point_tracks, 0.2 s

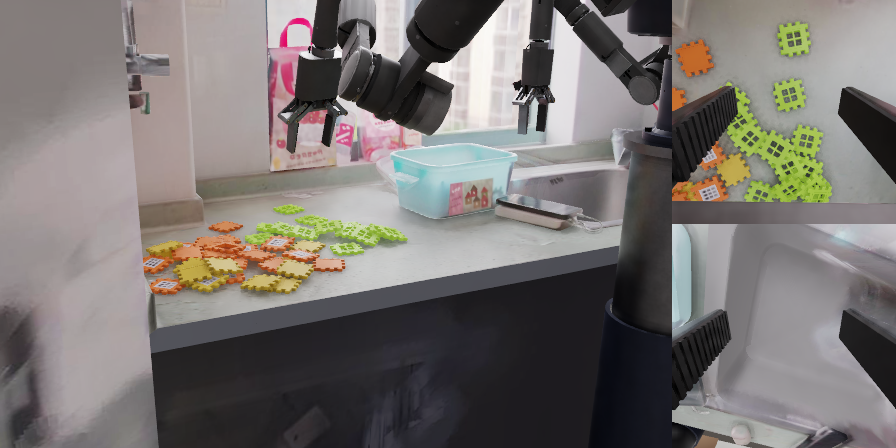R 460 -215 1657, -2 97 25, 70 -17 69, 75. L -54 -149 1379, -16 83 54, 81 -21 55, 75. Camera 409, 0 -96 -29
0: (536.0, 80.9, 1.626)
1: (521.0, 134.4, 1.624)
2: (541.5, 131.3, 1.690)
10: (317.1, 90.9, 1.314)
11: (328.0, 144.4, 1.405)
12: (288.0, 151.5, 1.353)

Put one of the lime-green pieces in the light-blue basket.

0: (536.0, 81.0, 1.626)
1: (521.0, 134.5, 1.624)
2: (541.5, 131.3, 1.690)
10: (319.8, 118.1, 1.353)
11: (329.5, 170.4, 1.439)
12: (293.5, 178.8, 1.379)
